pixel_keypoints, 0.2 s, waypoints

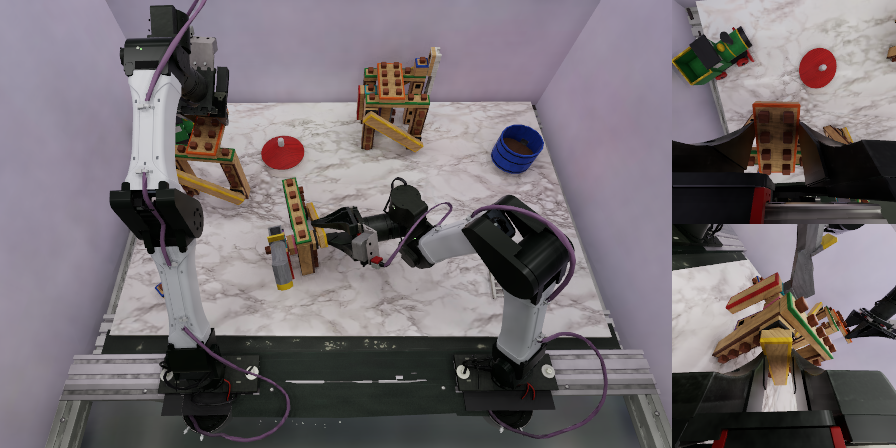R -36 18 813, -98 19 -8, -14 -90 -42, 31. L -277 -236 830, 4 -6 100, 100 7 -3, 63. Camera 848, 0 -48 -88

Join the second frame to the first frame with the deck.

R537497500485525497481500503 L355325451392354456374348459
